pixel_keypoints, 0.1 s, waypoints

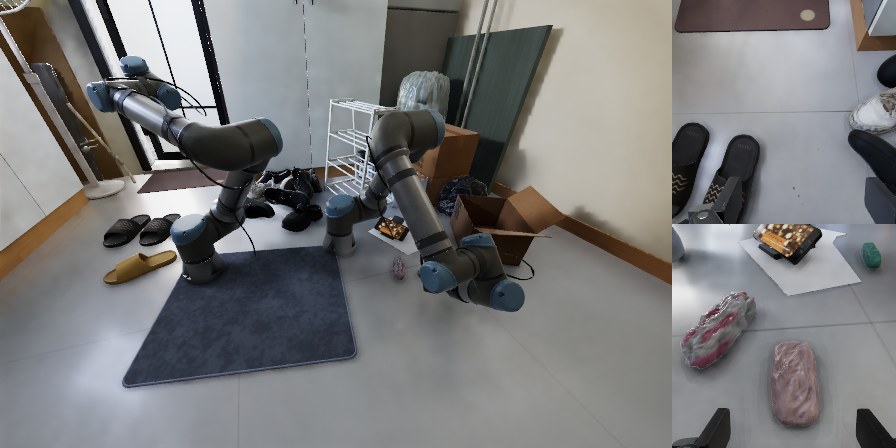R 358 208 891, -17 10 98, 98 -11 18, 88. L -693 -346 1041, -17 49 86, 95 -14 27, 88. Camera 700, 0 -84 -54

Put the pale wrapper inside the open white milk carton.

R611592551579588547605582543
